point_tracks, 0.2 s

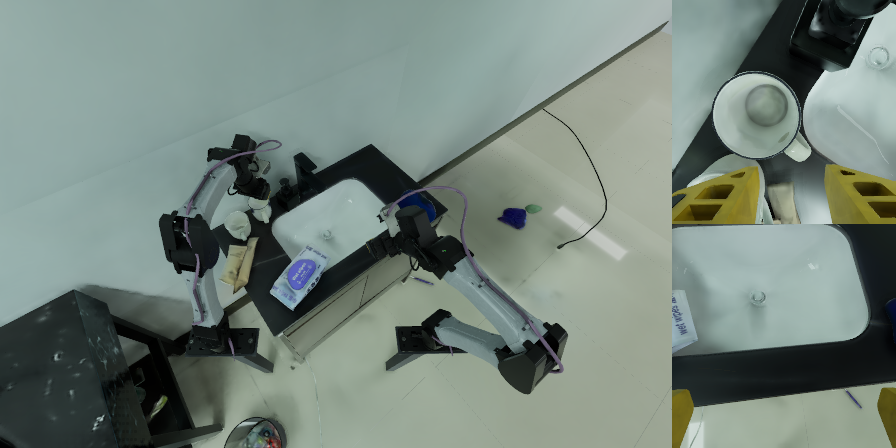R 148 29 834, -31 -17 94, 86 -48 20, 94. L -263 -101 973, 8 27 96, 96 25 -15, 34. Camera 943, 1 -53 -85
0: (409.5, 243.5, 0.722)
1: (370.4, 243.5, 0.823)
2: (402.8, 224.5, 0.845)
10: (244.9, 179.3, 0.858)
11: (265.8, 196.0, 0.969)
12: (251.1, 192.4, 0.977)

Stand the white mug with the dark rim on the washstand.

0: (388.6, 249.8, 0.742)
1: (347.9, 242.4, 0.826)
2: (379.4, 222.7, 0.854)
10: (251.5, 176.8, 0.878)
11: (271.0, 193.1, 0.990)
12: (256.9, 189.6, 0.997)
